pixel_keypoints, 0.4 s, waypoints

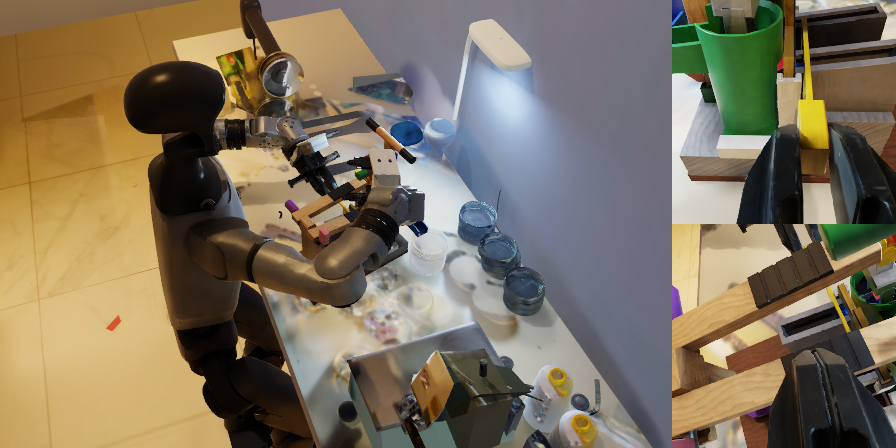R 42 -36 1156, -37 -4 93, 93 -3 37, 0. L -6 -56 1313, 54 79 -30, -83 42 -38, 11. Camera 1028, 0 -67 -75

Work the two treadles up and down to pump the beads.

R554487518519483516529483516 L460378504481453502501439507
